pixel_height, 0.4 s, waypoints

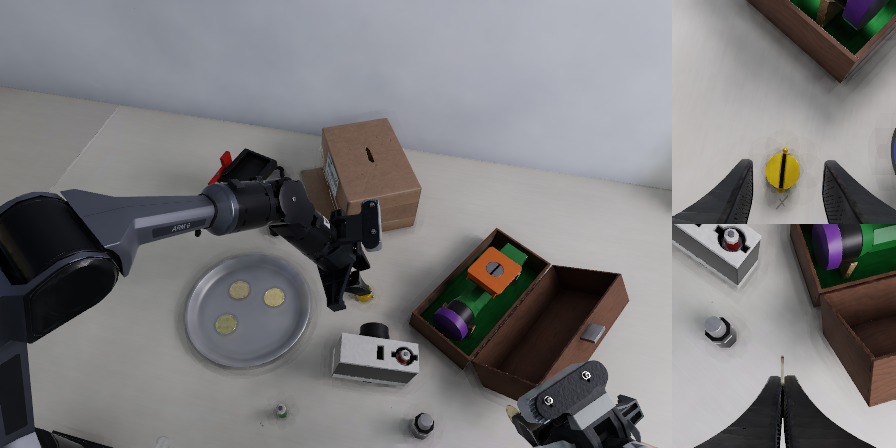R 213 537 125, -27 83 49, 87 -1 49, 1. L 41 618 362, 53 85 0, -3 2 -100, 38. Camera 688, 0 80 60, 100 0 0

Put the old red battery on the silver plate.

R526425151500500500499 L401330135501469527495
